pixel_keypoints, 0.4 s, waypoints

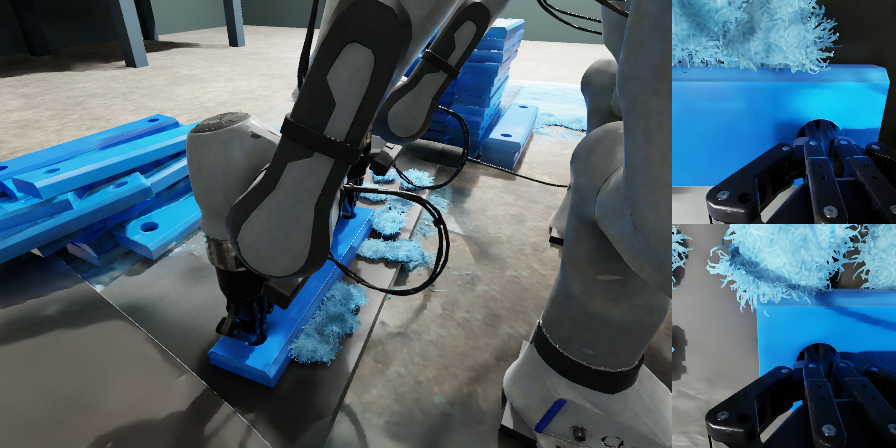R 30 -17 902, 0 84 54, -39 50 -78, 8. L -124 178 593, 1 85 53, -39 49 -78, 8. Camera 501, 0 -84 -54

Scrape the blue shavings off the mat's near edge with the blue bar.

R549430460549495469543509455 L469613428467720426479687448
